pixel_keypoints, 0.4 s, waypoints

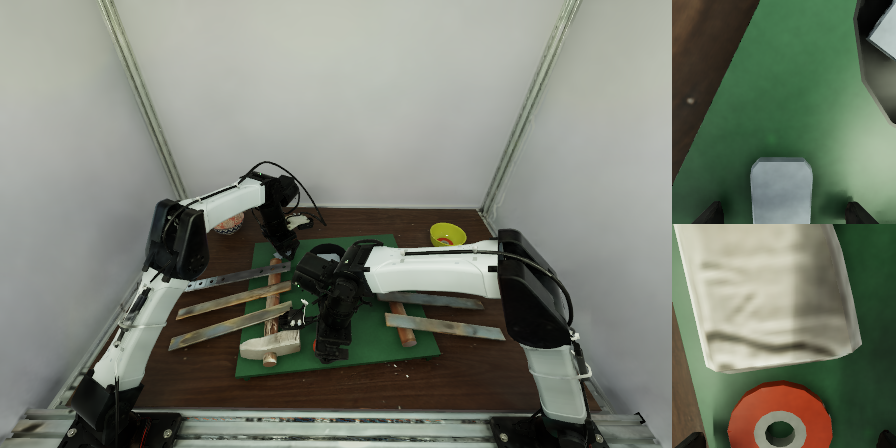R -20 256 640, -22 75 62, 0 -64 77, 86. L -154 80 869, 10 72 69, 60 51 -62, 62. Camera 665, 1 -77 -63

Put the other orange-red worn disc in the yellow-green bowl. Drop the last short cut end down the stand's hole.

R502631505489714499491643508 L439496499455549503444528496
